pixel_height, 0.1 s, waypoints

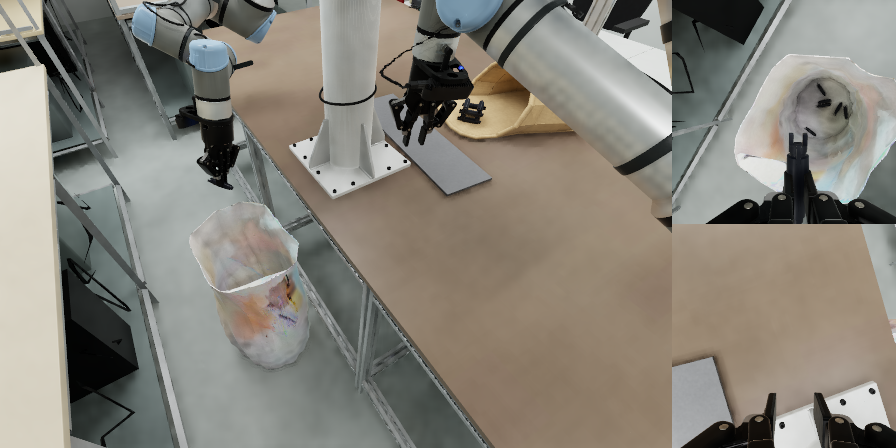R 162 434 621, -7 100 -4, -98 -7 -18, 33. L -307 586 665, -14 97 -22, 41 26 87, 12. Camera 634, -1 75 66, 100 2 0

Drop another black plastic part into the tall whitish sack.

R414139199499502500499 L222181047500501499521
